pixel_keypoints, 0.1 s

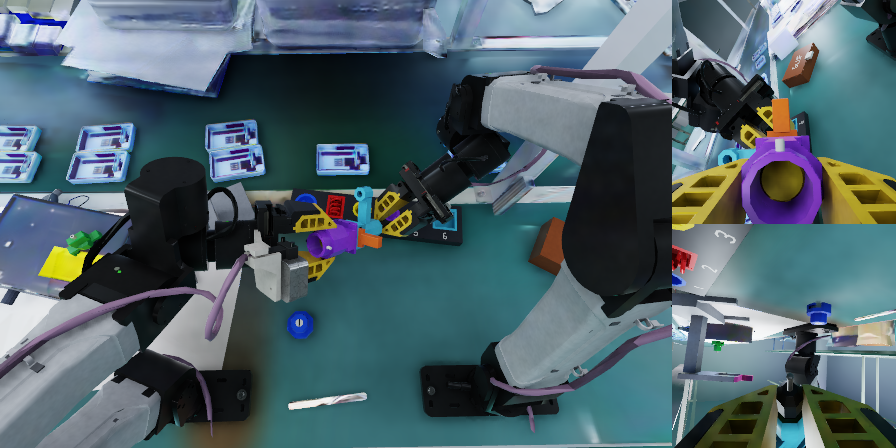R 74 -1 516, -75 58 33, 51 82 -27, 14. L -12 22 431, 96 -2 29, -6 96 27, 38. Camera 590, 0 -41 -91

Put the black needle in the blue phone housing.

R617424507547490504554506511 L392531500489547494491502506
